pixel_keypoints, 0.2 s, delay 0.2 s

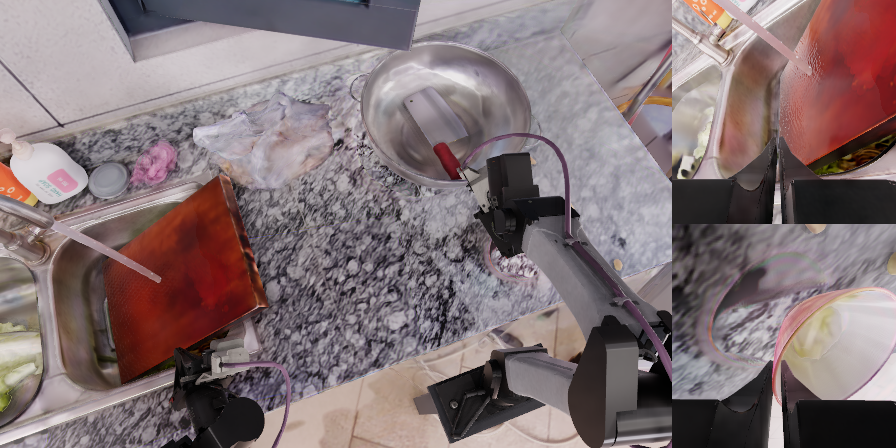R 333 34 846, 31 3 95, 83 -50 -25, 5. L -254 210 749, -46 -74 49, 75 -2 66, 1. Camera 859, 0 -39 -92

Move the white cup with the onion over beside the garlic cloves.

R706507519690509517698499520 L368797500352690502338694498
